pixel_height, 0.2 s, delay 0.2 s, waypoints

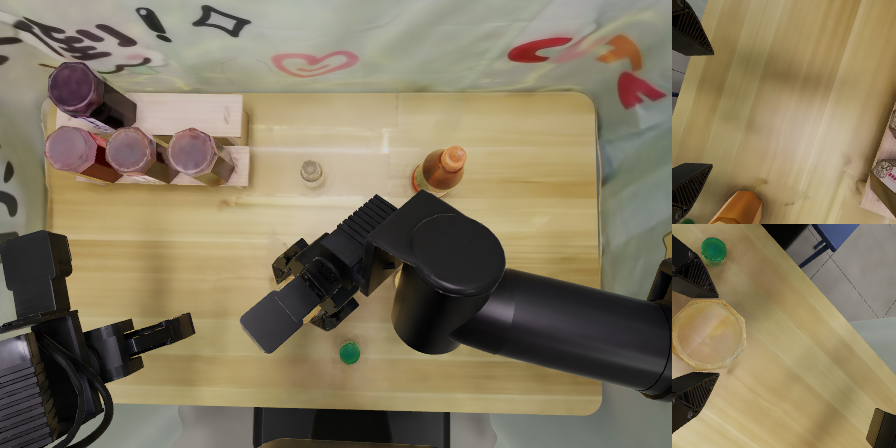R -78 662 -63, -34 89 -29, -65 0 76, 70. L -266 592 -104, 0 100 0, 96 0 28, 95. Camera 785, -4 100 7, 100 4 0

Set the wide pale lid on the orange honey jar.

R301298121500500500459 L152333193500501499499
